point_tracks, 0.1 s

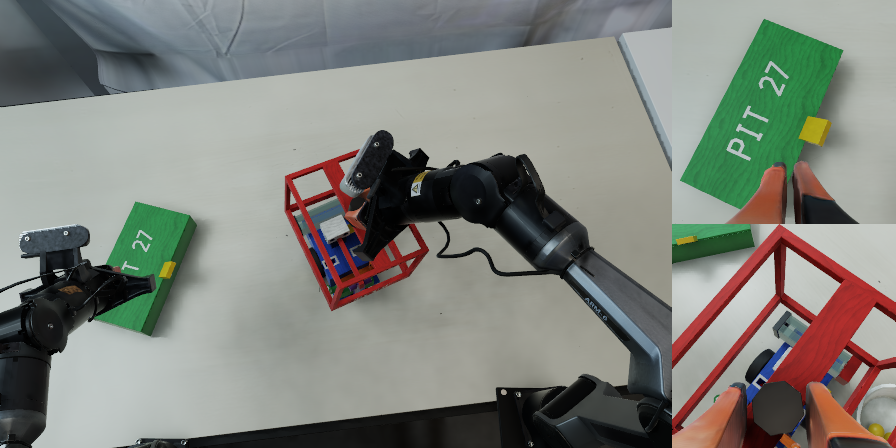R 31 -22 682, -56 7 82, 47 -79 39, 23. L -317 73 714, -3 -17 98, 99 -13 1, 0. Camera 867, -4 -39 -92
0: (421.6, 197.7, 0.583)
1: (352.0, 220.5, 0.674)
2: (366.5, 195.7, 0.691)
10: (71.0, 303.4, 0.596)
11: (119.0, 274.9, 0.714)
12: (104.8, 276.8, 0.714)

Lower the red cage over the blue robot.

0: (422.7, 195.9, 0.579)
1: (355.6, 210.0, 0.673)
2: (362.5, 198.3, 0.681)
10: (71.1, 303.4, 0.596)
11: (119.0, 274.8, 0.714)
12: (104.9, 276.7, 0.714)
